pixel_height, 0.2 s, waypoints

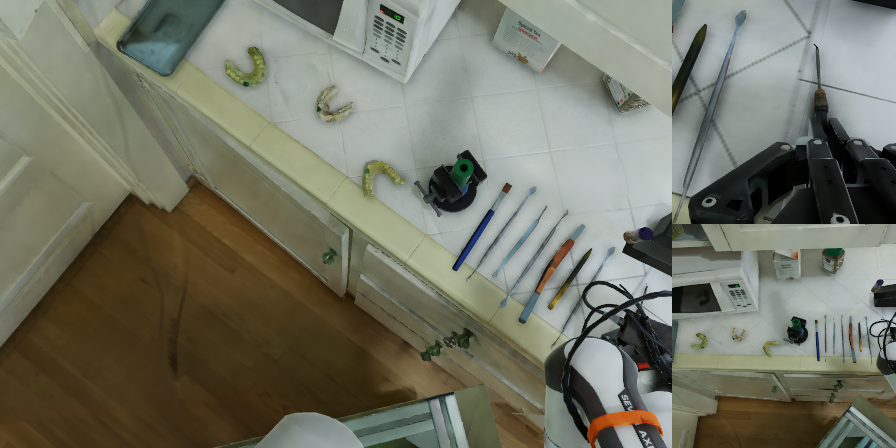R 446 1092 100, 24 79 57, 92 0 -39, 9. Camera 1107, 0 97 24, 100 0 0

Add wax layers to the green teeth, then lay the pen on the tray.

R624334047495491496491
